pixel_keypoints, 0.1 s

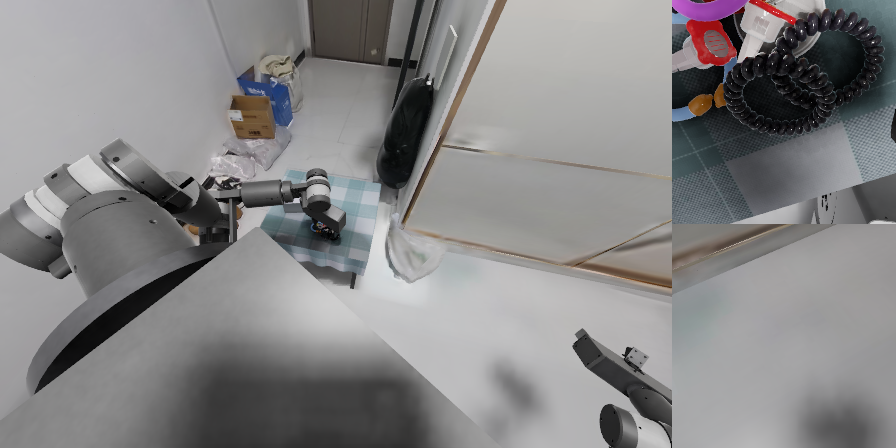R 672 313 575, 52 -9 85, 72 57 -39, 86. L -38 13 877, 4 45 89, 83 48 -28, 86. Base. Head 42 56. Camera 792, 0 -56 -83

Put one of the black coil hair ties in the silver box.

R792732500741662500790711500 L487481506499515505479497501 B500500500
